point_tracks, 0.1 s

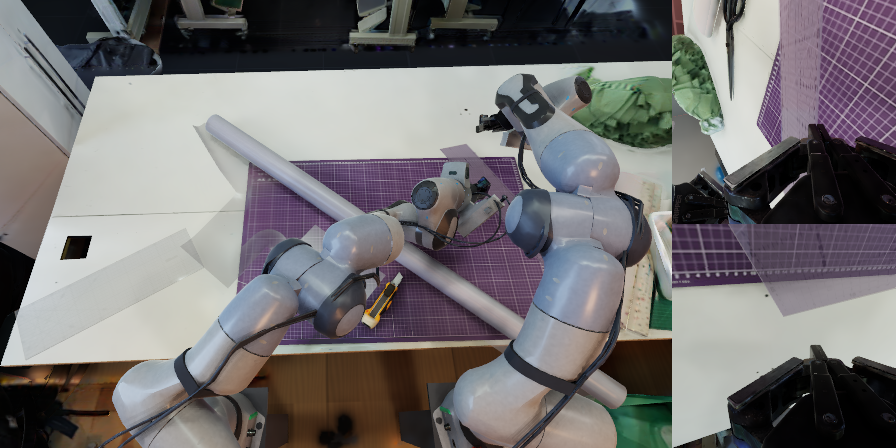R 456 -302 1208, -36 4 93, -93 -3 -36, 0. L 434 -85 1142, 66 -5 75, -56 63 54, 4. Camera 1056, 0 -45 -89
0: (509.0, 117.6, 1.096)
1: (482.0, 129.3, 1.211)
2: (476.9, 128.5, 1.204)
10: (463.9, 195.6, 1.053)
11: (477.4, 198.4, 1.149)
12: (483.5, 193.0, 1.136)

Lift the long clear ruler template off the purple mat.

0: (520.5, 112.6, 1.057)
1: (491.8, 125.4, 1.173)
2: (486.6, 124.6, 1.166)
10: (467.8, 190.5, 1.038)
11: (481.1, 193.2, 1.134)
12: (486.2, 188.6, 1.123)
